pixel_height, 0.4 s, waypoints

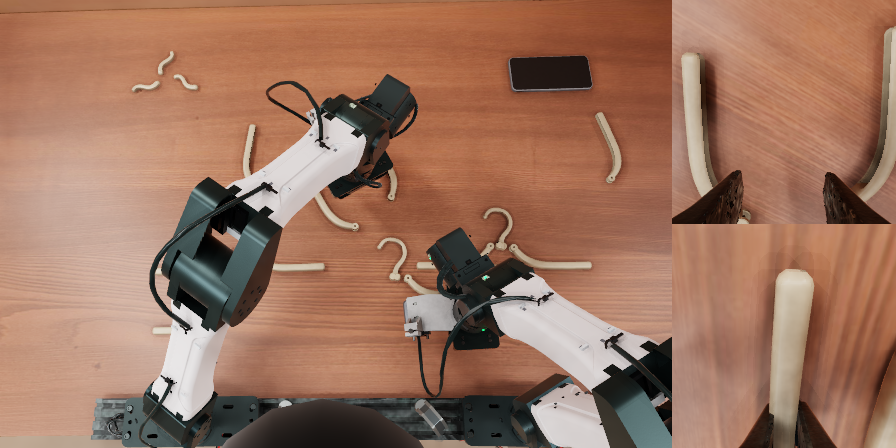R 175 916 135, 1 100 0, -6 0 100, 11. L -1 865 368, -7 98 18, 88 -3 48, 39. Camera 930, -3 95 31, 100 3 0

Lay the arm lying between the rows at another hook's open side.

R462322015500500500489 L388157047512498507501
